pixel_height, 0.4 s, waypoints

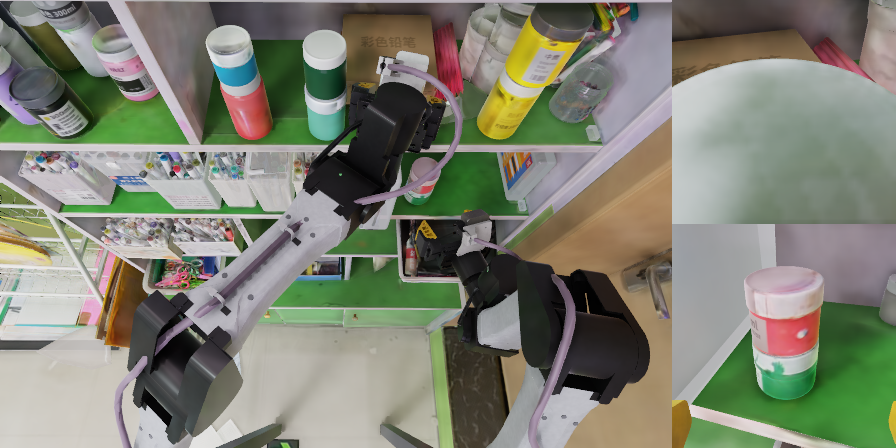R 223 685 321, -26 16 95, 96 0 26, 85. L 99 448 425, 27 26 92, 96 -1 -28, 80. Camera 1044, 0 91 42, 100 0 0

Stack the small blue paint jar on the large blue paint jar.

R447221359500500500500 L397119605503497500501
